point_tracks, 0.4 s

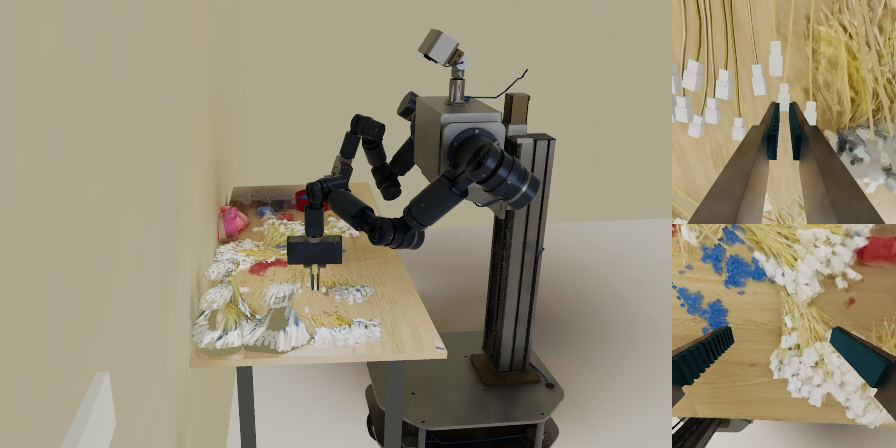R -17 -78 2332, -31 91 29, -11 -34 94, 92. L -63 185 1937, 0 90 44, 100 -1 2, 9. Camera 855, 0 -94 -34
0: (341.4, 171.9, 2.297)
1: (332.7, 207.4, 2.279)
2: (329.7, 198.1, 2.384)
10: (314.7, 250.4, 1.884)
11: (320.1, 285.4, 1.937)
12: (310.4, 285.5, 1.936)

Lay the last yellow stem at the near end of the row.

10: (314.7, 246.9, 1.880)
11: (318.8, 282.1, 1.933)
12: (311.7, 282.1, 1.933)
